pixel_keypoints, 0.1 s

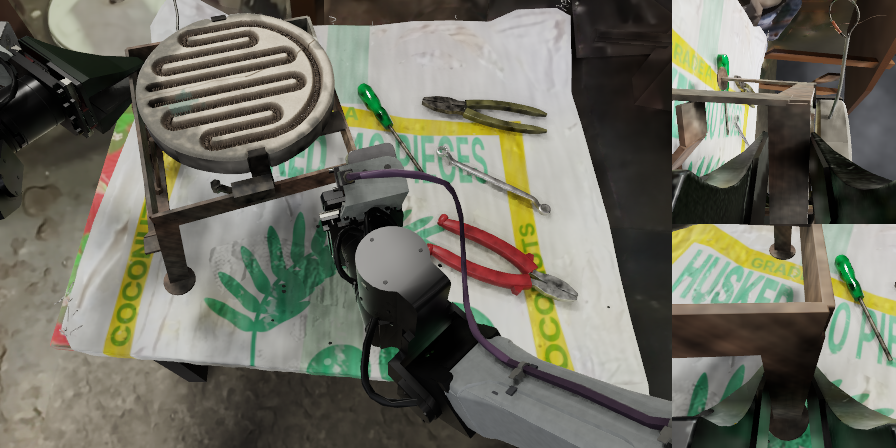R 14 -35 562, -24 -79 56, 97 -24 7, 23. L -241 -177 558, 57 -66 49, 15 -50 -85, 26. Camera 621, 2 -45 -89

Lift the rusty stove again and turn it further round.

R569529454511406442528396442 L191373393272249420276270384
